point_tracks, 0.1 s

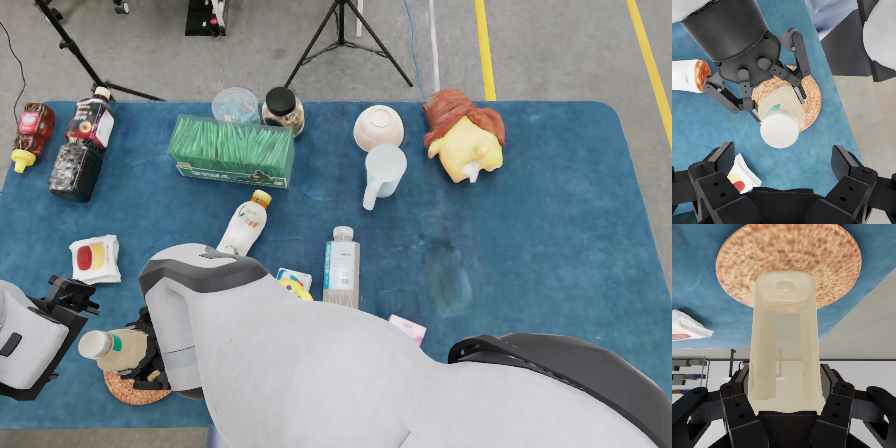R -339 208 701, -86 26 43, 9 92 -38, 59. L -359 158 579, -2 37 93, -41 84 -34, 85. Camera 846, 1 -37 -93
0: (181.5, 340.2, 0.649)
1: (131.9, 326.6, 0.716)
2: (127.5, 376.1, 0.686)
10: (10.0, 328.2, 0.468)
11: (46.4, 378.0, 0.562)
12: (94.8, 305.4, 0.597)

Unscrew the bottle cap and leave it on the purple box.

0: (179.5, 338.6, 0.656)
1: (129.9, 336.8, 0.715)
2: (127.8, 361.2, 0.701)
10: (24.0, 331.7, 0.485)
11: (57.5, 379.1, 0.579)
12: (104.8, 309.1, 0.614)
